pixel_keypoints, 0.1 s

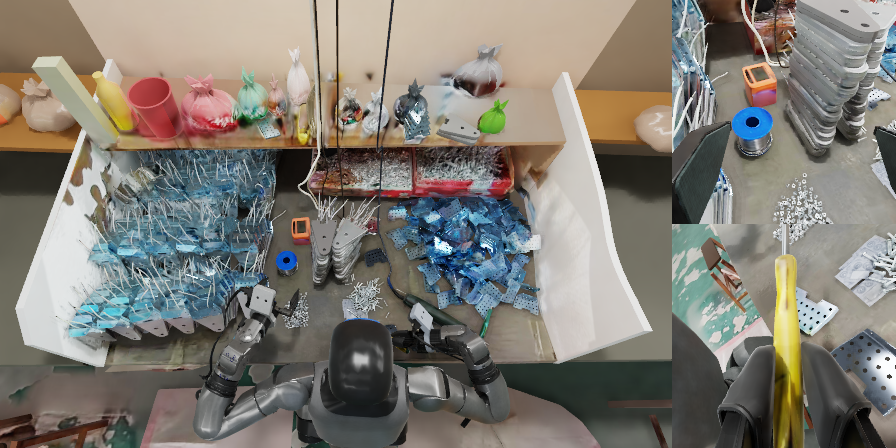R 144 294 1035, -88 12 45, 37 -41 83, 15. L -136 156 1003, 35 -62 70, 93 30 -19, 82. Camera 1157, 0 -47 -88

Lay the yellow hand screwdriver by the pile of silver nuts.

R595671502548675509551668497 L423651500
